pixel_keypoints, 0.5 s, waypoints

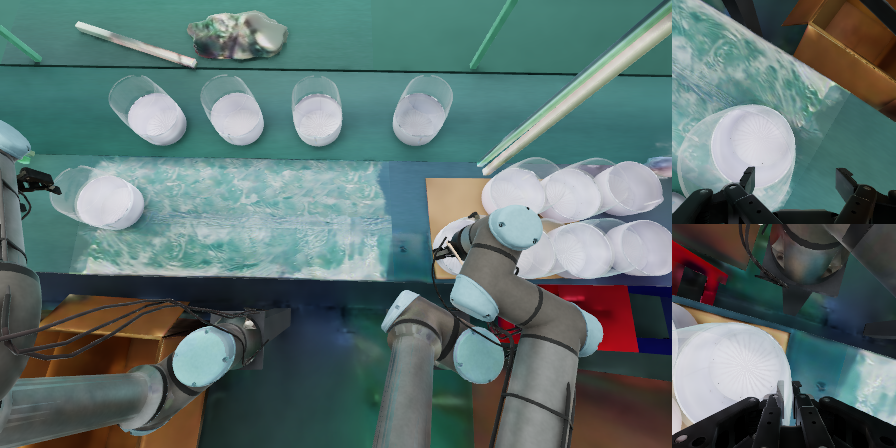R 298 76 768, 1 23 97, -97 25 -5, 11. L -766 -63 750, 0 22 98, -87 49 -11, 88. Camera 910, 0 -23 -97

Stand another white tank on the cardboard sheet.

R631534507615543505608546506 L156439500189479500229449500
